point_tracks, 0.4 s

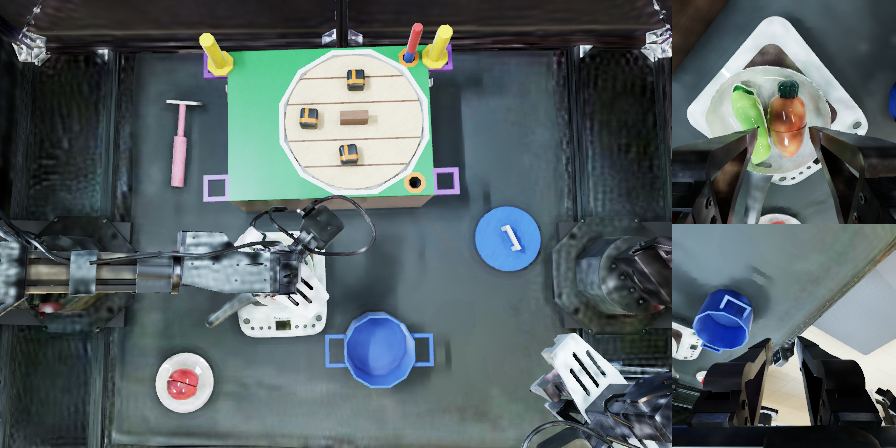R 264 212 576, -28 30 91, 58 81 -9, 20. L -83 84 763, 2 11 99, 75 66 -9, 42. Camera 851, -1 -11 -99
0: (633.4, 400.6, 0.466)
1: (539.8, 382.7, 0.578)
2: (560.2, 410.3, 0.574)
10: (274.1, 275.4, 0.643)
11: (299.4, 288.3, 0.760)
12: (271.2, 262.7, 0.765)

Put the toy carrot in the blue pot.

0: (633.7, 400.6, 0.466)
1: (539.9, 382.5, 0.578)
2: (560.5, 410.5, 0.574)
10: (276.6, 277.2, 0.673)
11: (299.7, 289.1, 0.789)
12: (272.6, 264.5, 0.794)
